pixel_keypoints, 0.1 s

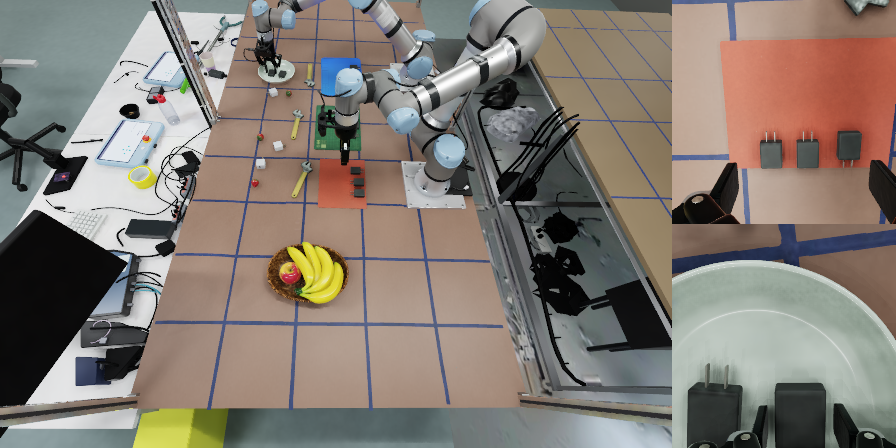R -358 -846 1585, -3 48 88, -99 -13 4, 49. L 29 -256 1074, -3 48 88, 1 -88 48, 89. Camera 1019, 3 -48 -88

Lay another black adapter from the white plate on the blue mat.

R432242503440274503433274503 L510362500508384498508413502
